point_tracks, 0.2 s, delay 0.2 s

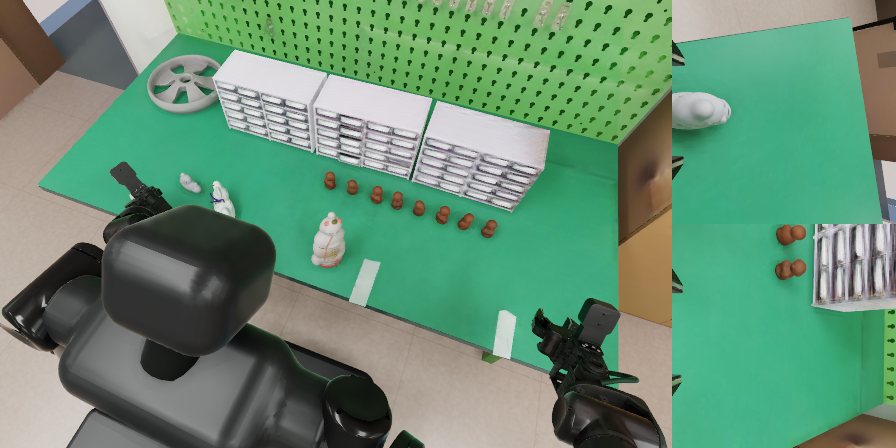R 479 211 854, 28 -29 91, 93 31 -18, 53. L -589 -75 1167, -59 -14 80, 66 -65 37, 58. Camera 1040, 0 -50 -87
0: (567.9, 352.3, 0.744)
1: (536.3, 313.9, 0.860)
2: (570.4, 325.7, 0.847)
10: (148.7, 203.1, 1.072)
11: (151.4, 191.2, 1.182)
12: (129.5, 207.4, 1.153)

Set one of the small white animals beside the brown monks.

0: (567.7, 352.2, 0.744)
1: (535.9, 313.7, 0.861)
2: (570.5, 325.7, 0.847)
10: (144.9, 200.8, 1.111)
11: (147.5, 189.7, 1.221)
12: (126.3, 205.7, 1.191)
